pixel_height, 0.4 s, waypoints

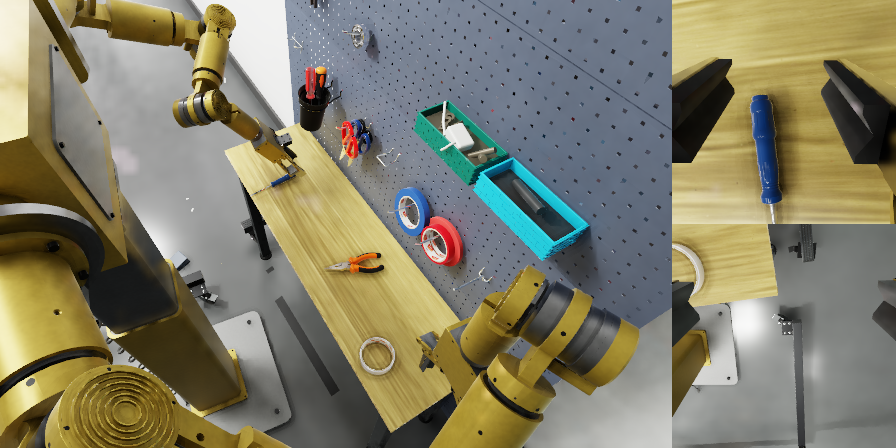R 172 747 175, 0 100 -1, 38 -1 -92, 91. L -116 910 856, 37 86 35, 44 17 -88, 51. Camera 984, 0 82 58, 100 0 0

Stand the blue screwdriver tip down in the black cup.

R441397238500500500499 L286164063466484519501
